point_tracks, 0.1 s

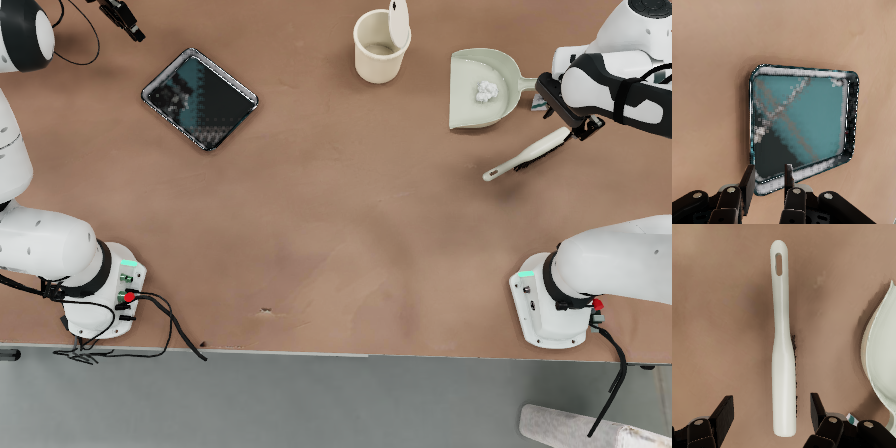R 501 -219 1106, -1 36 93, -51 -80 30, 67. L -490 -464 1207, 45 58 68, 63 33 -70, 28. Camera 1175, 1 -27 -96
0: (583.8, 94.3, 0.994)
1: (570.8, 141.3, 1.092)
2: (545.5, 112.6, 1.119)
10: (99.0, -8.5, 1.125)
11: (140.3, 36.2, 1.190)
12: (133.6, 35.0, 1.224)

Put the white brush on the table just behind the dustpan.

done
